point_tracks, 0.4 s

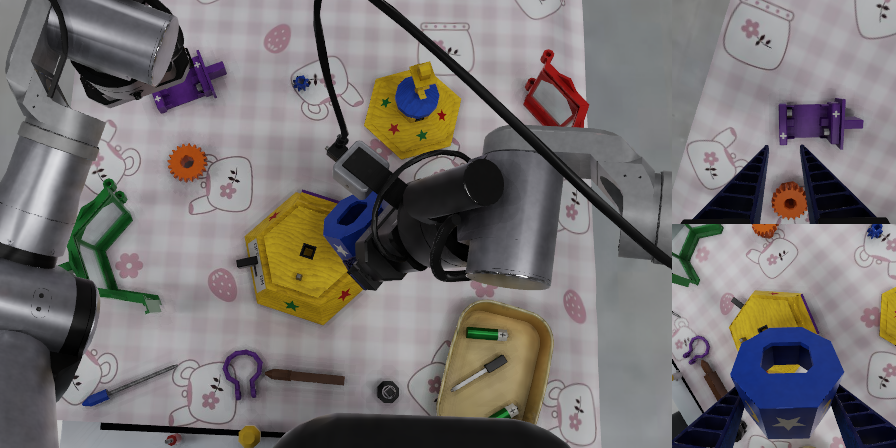R 37 16 863, -43 7 90, 62 -70 35, 74. L -232 -172 961, -9 -3 100, 93 -36 7, 33. Camera 968, 0 -21 -98
0: (425.6, 231.4, 0.755)
1: (343.2, 267.9, 0.847)
2: (393.5, 208.8, 0.879)
10: (135.0, 71.4, 0.842)
11: (171.5, 79.9, 0.963)
12: (131.3, 94.5, 0.959)

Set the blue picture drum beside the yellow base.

0: (422.0, 203.9, 0.747)
1: (373.4, 244.1, 0.855)
2: (406.3, 213.5, 0.870)
10: (135.2, 71.1, 0.842)
11: (171.6, 79.6, 0.963)
12: (131.3, 94.2, 0.959)
